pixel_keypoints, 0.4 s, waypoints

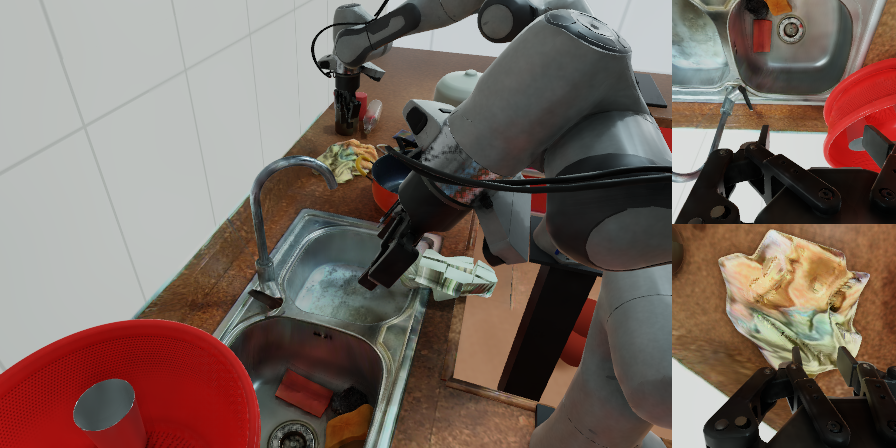R 34 -323 1485, 0 80 60, 42 54 -73, 40. L 49 48 600, -44 59 68, -33 59 -73, 87. Camera 793, 0 -80 -60

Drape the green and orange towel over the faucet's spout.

R510342544507388540514398545 L591470500525602497549517503
